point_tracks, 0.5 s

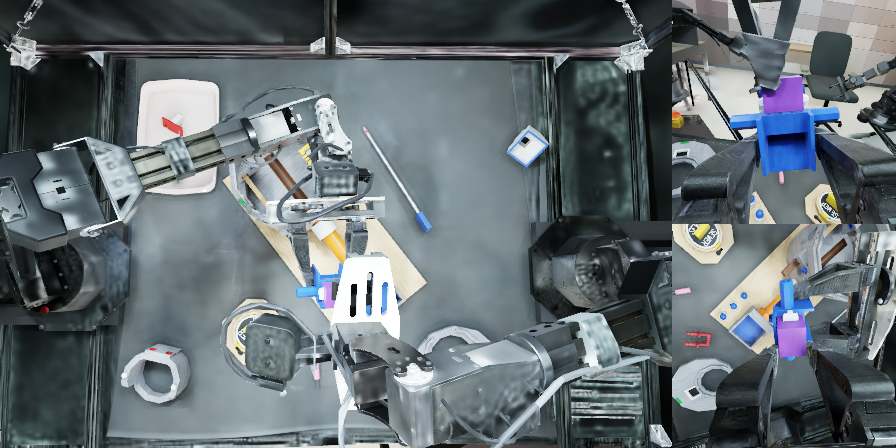R 11 87 516, -22 -17 96, 3 -99 -17, 24. L -8 75 568, 5 100 -8, -98 3 -20, 40. Camera 846, 2 -10 -99
0: (377.7, 342.8, 0.400)
1: (345.2, 317.0, 0.519)
2: (346.4, 280.6, 0.512)
10: (325.3, 189.9, 0.577)
11: (306.6, 283.9, 0.562)
12: (352.2, 281.1, 0.574)

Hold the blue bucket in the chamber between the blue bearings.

0: (379.7, 346.0, 0.396)
1: (346.3, 325.1, 0.516)
2: (347.8, 276.5, 0.507)
10: (325.3, 190.0, 0.577)
11: (322.1, 282.9, 0.566)
12: (337.4, 282.0, 0.570)
